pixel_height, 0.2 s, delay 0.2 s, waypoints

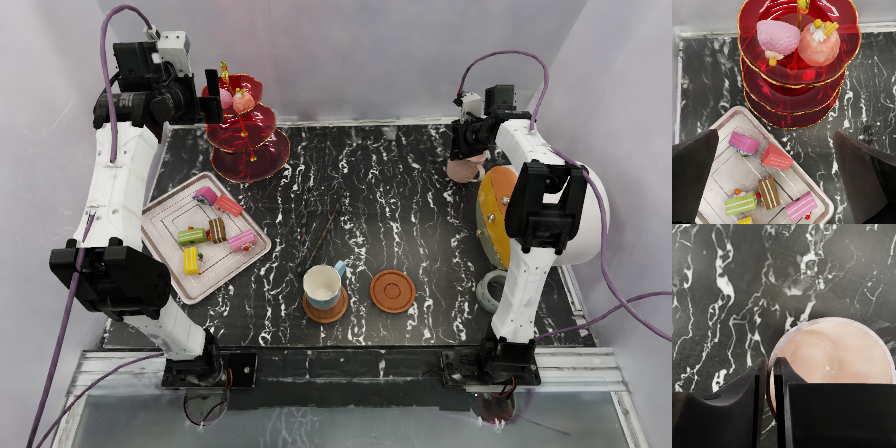R 308 755 668, -29 77 57, 93 8 37, 7. L -305 522 595, 4 53 85, 100 -1 -4, 94. Camera 848, -2 86 51, 100 2 0

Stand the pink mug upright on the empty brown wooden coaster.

R444149133516502497493 L198109327500499500501
